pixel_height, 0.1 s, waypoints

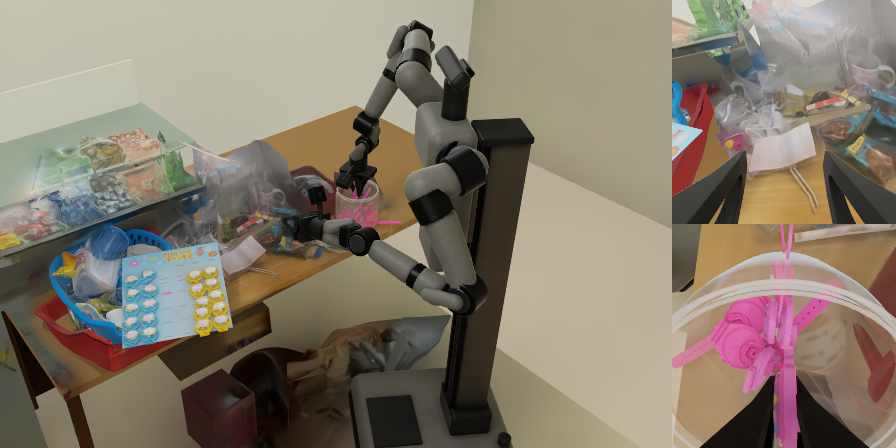R 69 1208 1940, 0 100 0, -87 0 50, 10. L -114 1083 1602, -69 20 70, 72 25 65, 49. Camera 1322, 0 56 83, 100 0 0

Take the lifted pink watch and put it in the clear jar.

R356205070499500500490 L293220239500500499502
